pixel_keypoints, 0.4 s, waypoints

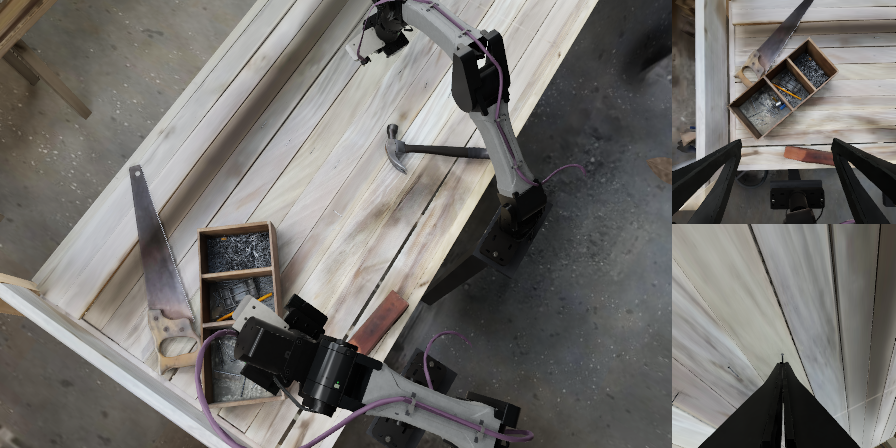R 104 -438 1279, -16 12 98, -58 -81 0, 0. L -101 183 837, -39 -2 92, 55 -80 22, 90. Camera 1169, 0 -27 -96

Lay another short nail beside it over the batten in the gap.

R558209528548249525544244524 L462694500
